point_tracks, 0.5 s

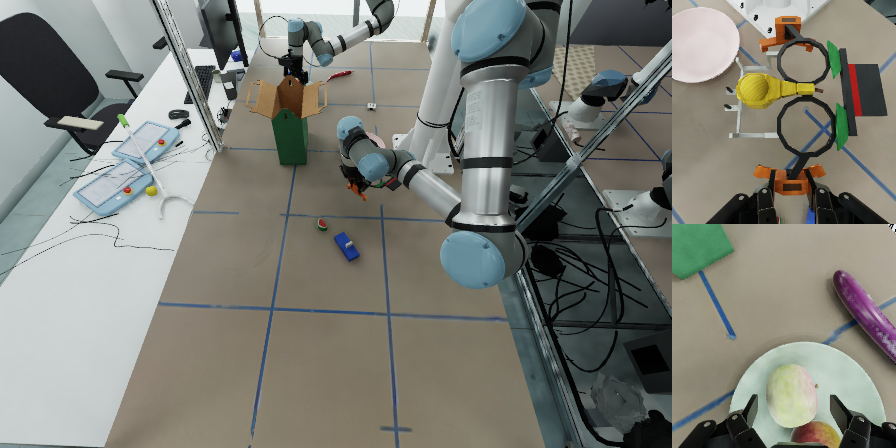R -226 -765 1647, -10 68 73, -85 -44 30, 88. L 79 -139 1109, 14 44 89, 68 61 -40, 39. Camera 996, 1 -56 -83
0: (295.7, 65.3, 1.559)
1: (303.6, 91.1, 1.630)
2: (288.2, 85.3, 1.663)
10: (354.4, 168.2, 1.002)
11: (362.5, 191.7, 1.097)
12: (351.5, 183.0, 1.121)

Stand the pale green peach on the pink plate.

0: (295.7, 69.3, 1.572)
1: (300.6, 93.6, 1.650)
2: (291.0, 90.0, 1.670)
10: (354.4, 168.1, 1.002)
11: (358.8, 188.7, 1.105)
12: (355.1, 185.8, 1.113)
